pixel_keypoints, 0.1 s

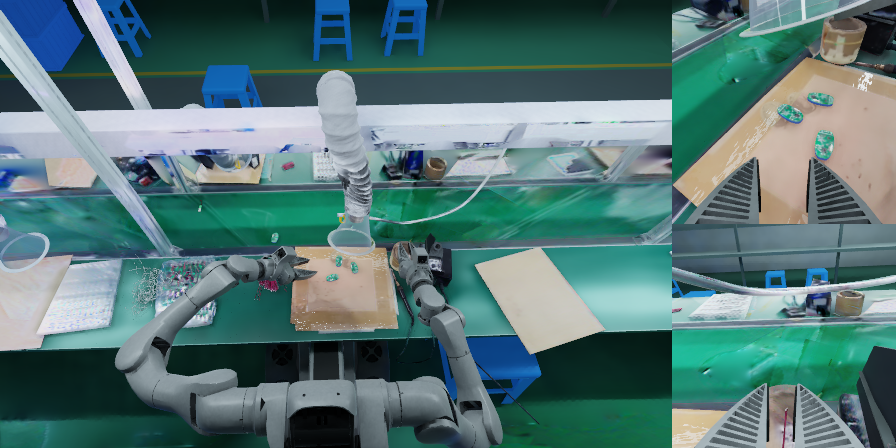R 259 84 1359, -6 -49 87, 100 0 7, 25. L -98 160 1345, 62 6 79, 53 71 -47, 49. Camera 1270, 0 -56 -83

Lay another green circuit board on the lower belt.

R577561500562534500576533500 L461571502488589492481562499
